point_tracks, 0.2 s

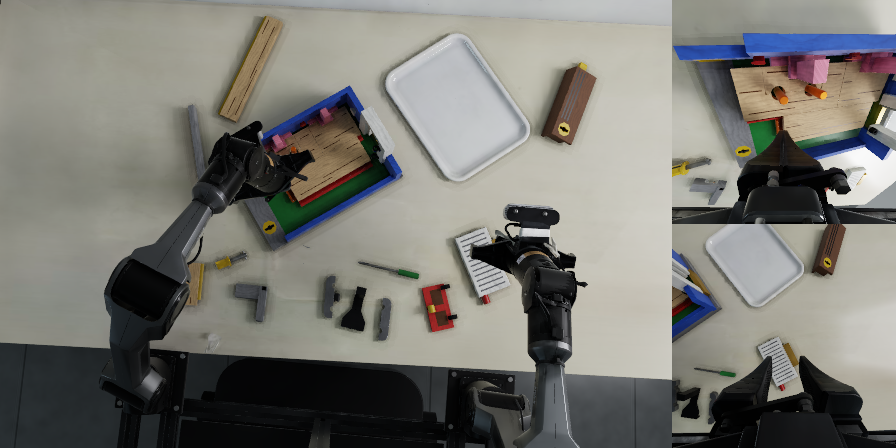R 301 32 1165, 3 -27 96, 100 9 0, 37. L -97 -74 1272, 24 12 96, 87 -46 -16, 0. Camera 1315, 0 -14 -99
0: (530.4, 265.9, 1.050)
1: (496.5, 241.3, 1.165)
2: (530.0, 244.5, 1.165)
10: (261.0, 171.2, 1.156)
11: (288.3, 181.5, 1.270)
12: (279.0, 186.6, 1.273)

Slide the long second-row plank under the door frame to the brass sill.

0: (530.4, 265.9, 1.050)
1: (496.1, 241.2, 1.165)
2: (530.1, 244.5, 1.165)
10: (259.4, 175.0, 1.174)
11: (287.4, 187.0, 1.287)
12: (278.5, 192.5, 1.289)
